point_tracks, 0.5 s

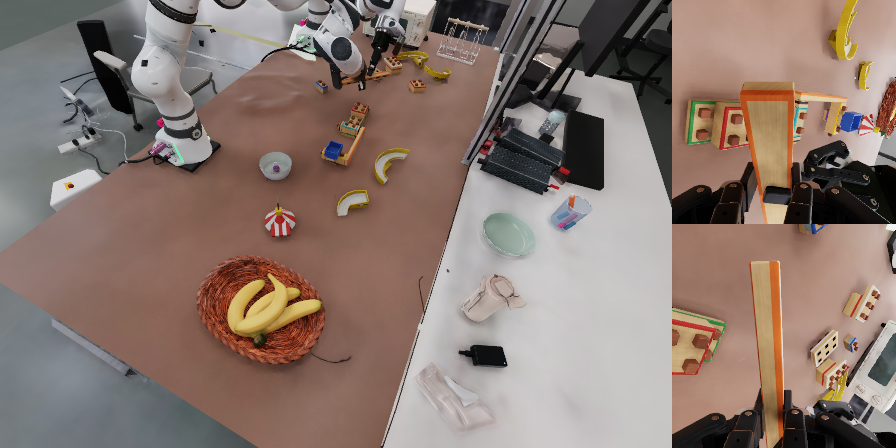R 116 -628 1315, 25 -18 95, -18 -97 -13, 16. L 145 -646 1316, -34 93 11, 1 12 -99, 31. Camera 851, 7 -59 -81
0: (357.7, 70.1, 1.201)
1: (363.6, 82.8, 1.317)
2: (362.1, 74.0, 1.312)
10: (379.5, 46.7, 1.303)
11: (370.3, 72.2, 1.290)
12: (369.0, 76.5, 1.342)

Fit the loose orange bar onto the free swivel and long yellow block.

0: (357.7, 70.3, 1.201)
1: (363.3, 81.1, 1.316)
2: (362.5, 76.2, 1.313)
10: (381.7, 40.8, 1.300)
11: (372.7, 65.8, 1.283)
12: (370.9, 71.4, 1.344)
